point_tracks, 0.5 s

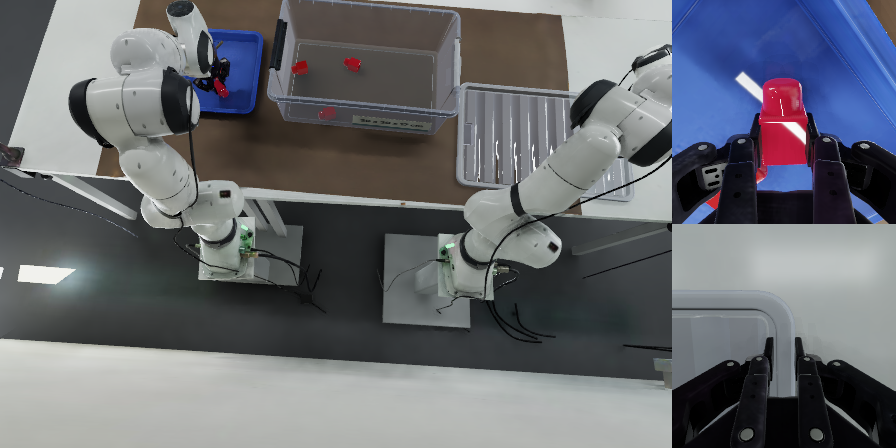R 1004 -395 1317, 2 0 100, 99 10 -2, 21. L -402 -468 1303, -2 26 97, -71 67 -19, 32. Camera 1180, 1 -26 -97
0: (653.8, 98.9, 1.197)
1: (619.5, 109.6, 1.318)
2: (631.3, 110.8, 1.317)
10: (208.0, 64.5, 1.187)
11: (212.9, 92.2, 1.298)
12: (224.6, 83.1, 1.308)

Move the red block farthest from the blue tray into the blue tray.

0: (653.8, 98.8, 1.197)
1: (622.5, 109.9, 1.317)
2: (628.4, 110.5, 1.317)
10: (207.8, 69.0, 1.197)
11: (216.3, 93.5, 1.311)
12: (220.8, 89.9, 1.315)
